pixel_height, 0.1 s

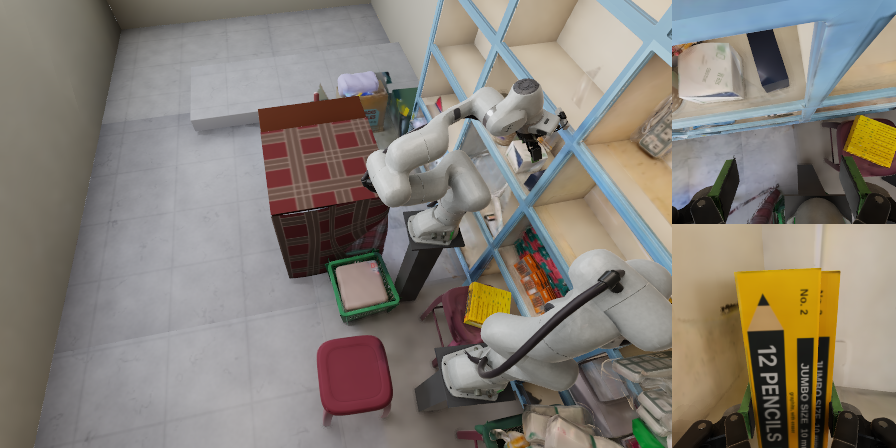R 1017 1192 434, 96 20 20, 20 -98 4, 59. L 718 974 929, 48 88 8, 9 4 -99, 88. Camera 1264, 0 85 53, 100 0 0

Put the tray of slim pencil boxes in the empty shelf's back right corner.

R629303069500500501459
